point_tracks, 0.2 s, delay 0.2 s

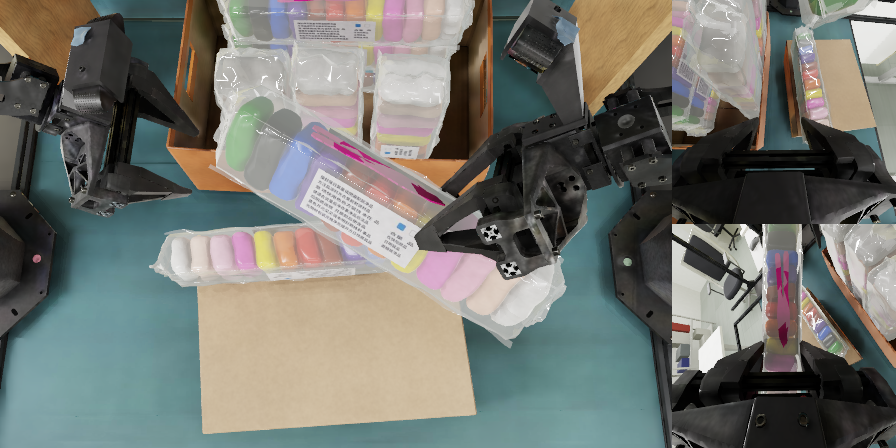R 76 -2 476, -79 30 53, 32 -54 78, 39. L -156 -67 614, 74 25 62, -2 94 -35, 64. Camera 795, -1 -27 -96
0: (583.2, 169.9, 0.412)
1: (423.5, 242.3, 0.453)
2: (438.2, 202.5, 0.499)
10: (66.0, 117.1, 0.539)
11: (180.8, 196.1, 0.599)
12: (189.4, 123.3, 0.628)

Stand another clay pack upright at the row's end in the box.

0: (640.5, 132.9, 0.411)
1: (470.3, 182.5, 0.455)
2: (475.1, 178.1, 0.473)
10: (102.8, 153.7, 0.516)
11: (205.8, 233.6, 0.593)
12: (211.8, 156.5, 0.620)
